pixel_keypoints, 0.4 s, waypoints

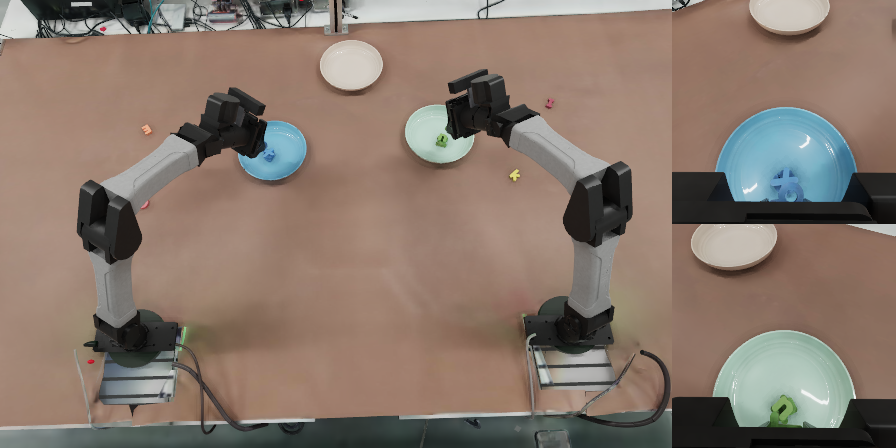R 318 -257 1080, -28 -33 90, 91 -40 13, 29. L -211 -210 1077, 43 -28 86, 81 54 -23, 31. Camera 1023, -3 -36 -93

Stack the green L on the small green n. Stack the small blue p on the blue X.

R640368517607361514620353514 L395392516430388514419377513
